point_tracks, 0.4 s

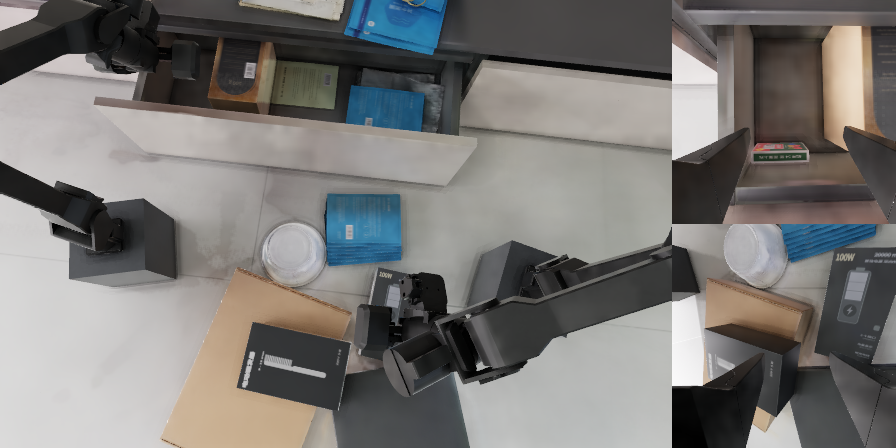R 85 166 700, -43 10 90, 90 17 41, 49. L -329 -301 828, 7 -11 99, 99 10 -6, 72. Camera 970, 1 -23 -97
0: (434.7, 336.0, 0.593)
1: (369.6, 324.4, 0.686)
2: (405.6, 327.6, 0.715)
10: (131.3, 49.8, 0.709)
11: (188.3, 69.5, 0.825)
12: (141.8, 65.8, 0.831)

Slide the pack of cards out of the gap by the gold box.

0: (434.7, 335.9, 0.592)
1: (369.2, 324.3, 0.686)
2: (405.9, 327.6, 0.715)
10: (85.4, 52.7, 0.724)
11: (146.4, 90.8, 0.841)
12: (92.2, 87.9, 0.841)
